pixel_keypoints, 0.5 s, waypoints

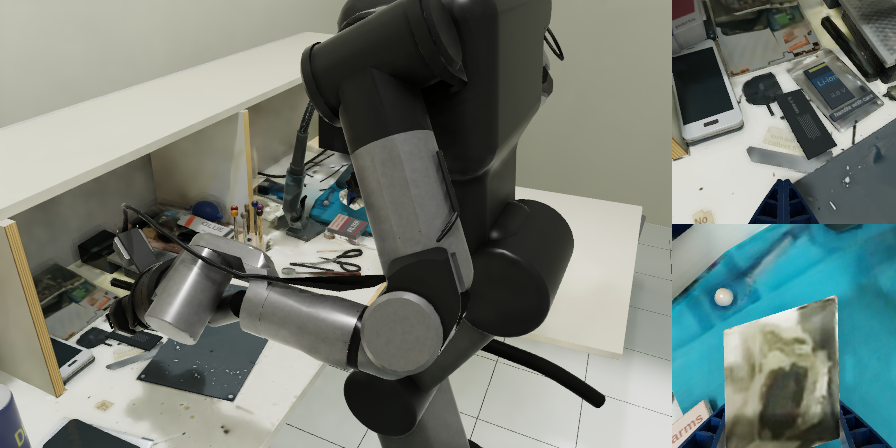R 61 -60 1439, -32 48 82, 85 -24 47, 56. L -310 143 883, -55 23 80, 72 -35 60, 0. Camera 702, 2 -88 -48

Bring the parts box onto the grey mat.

R556414430523461426532455420 L328622500311630500299639500
